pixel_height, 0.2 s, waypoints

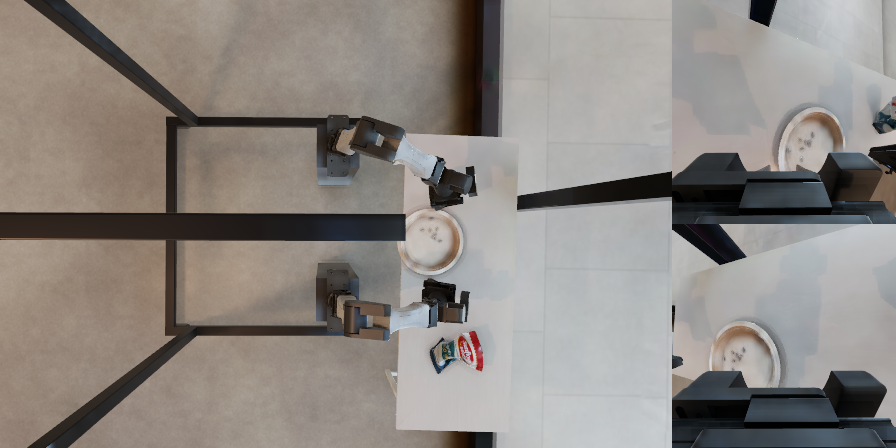R 345 1917 -193, 36 88 32, 1 33 -94, 39. L 368 1912 76, 37 85 -38, -1 -41 -91, 40. Camera 1998, 2 100 0, 100 -2 0

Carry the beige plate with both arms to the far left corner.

R431282074505501501499 L431203064501500505502
